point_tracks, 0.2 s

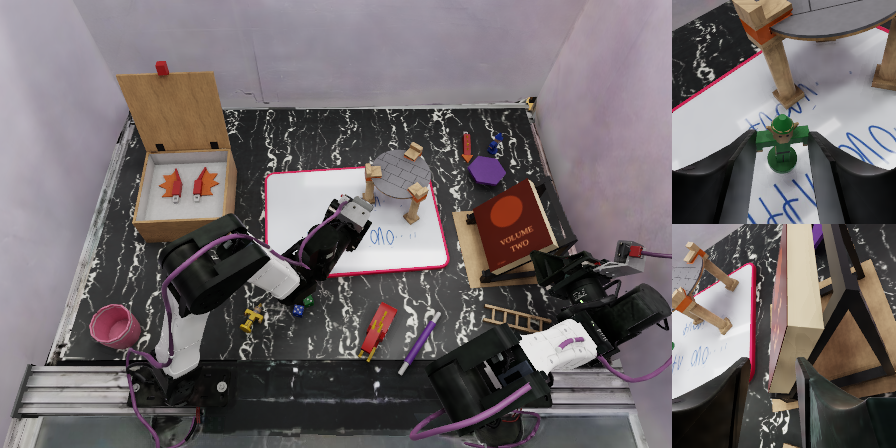R 405 63 869, -12 -76 63, 84 27 47, 35. L 39 -24 995, 48 -69 55, 84 54 -6, 40. Camera 930, 1 -51 -86
0: (572.5, 311.6, 0.793)
1: (535.7, 253.3, 0.855)
2: (553.4, 259.9, 0.882)
10: (327.5, 252.0, 0.929)
11: (365.2, 220.5, 0.993)
12: (342.3, 205.9, 0.997)

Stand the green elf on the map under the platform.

0: (572.6, 311.5, 0.792)
1: (535.7, 253.2, 0.855)
2: (553.6, 259.8, 0.882)
10: (336.9, 252.6, 0.934)
11: (369.5, 215.0, 0.989)
12: (361.7, 210.6, 0.993)
